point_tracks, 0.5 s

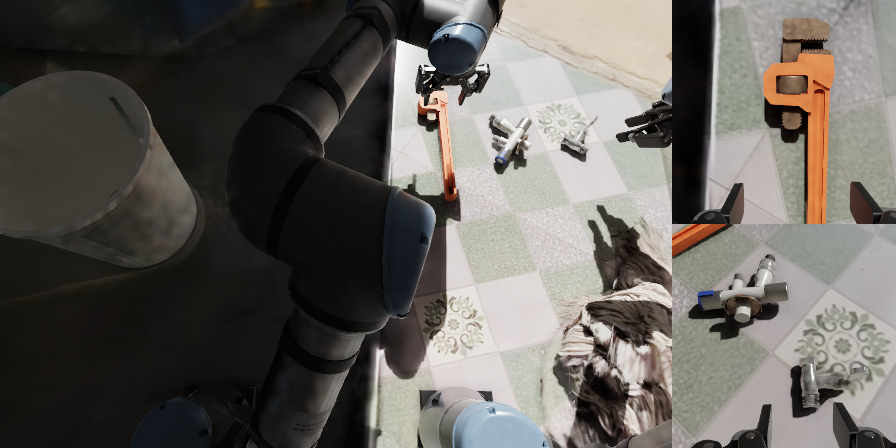R 613 -199 805, -38 3 93, 62 -73 28, 45. L 240 -275 860, 2 36 93, 100 0 -2, 75. Camera 828, -2 -36 -93
0: (699.1, 112.6, 0.694)
1: (621.0, 139.9, 0.796)
2: (633.7, 119.5, 0.814)
10: (457.8, 60.9, 0.748)
11: (464.0, 101.4, 0.859)
12: (421.7, 101.5, 0.860)

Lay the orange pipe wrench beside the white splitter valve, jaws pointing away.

0: (698.9, 112.7, 0.694)
1: (620.9, 139.8, 0.796)
2: (633.6, 119.6, 0.814)
10: (458.2, 58.0, 0.730)
11: (464.6, 99.8, 0.841)
12: (421.2, 99.9, 0.843)
